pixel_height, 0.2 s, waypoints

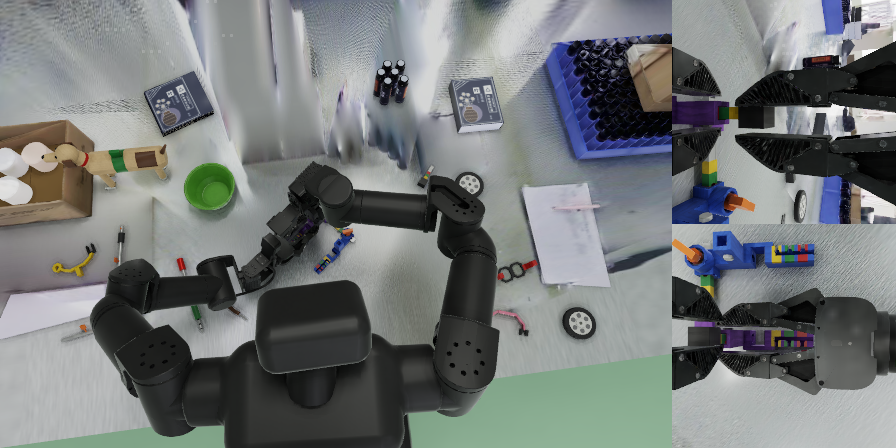R -75 1126 372, 0 100 0, -74 0 68, 23. L -76 1179 372, 65 26 71, 74 1 -67, 31. Camera 1224, -1 96 30, 100 1 0

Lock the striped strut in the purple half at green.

R312216096500500500513 L312222044500500500500
